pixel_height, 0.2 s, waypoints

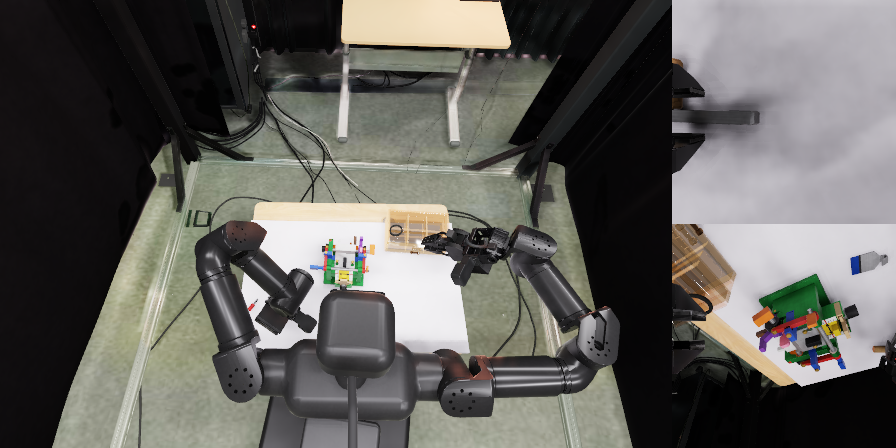R 294 1060 481, -70 64 33, -53 -77 35, 13. L -210 1317 343, -27 95 16, -52 0 -85, 28. Camera 1337, 1 89 46, 100 -1 0

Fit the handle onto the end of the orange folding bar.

R428244278500500500499 L274309019499500499472
